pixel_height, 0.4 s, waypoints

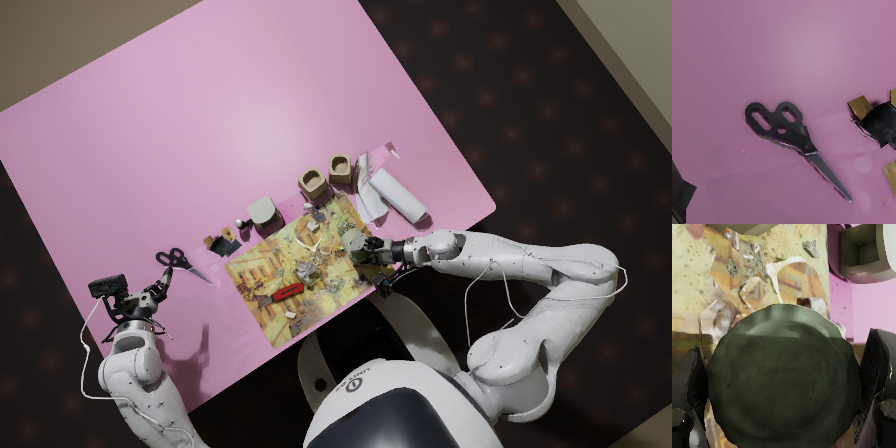R 60 1101 54, -90 44 -1, -37 -73 57, 79. L -480 970 -4, -21 54 81, 96 -3 26, 120. Camera 1202, 0 99 12, 100 0 0

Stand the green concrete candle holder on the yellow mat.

R362261097455498474459
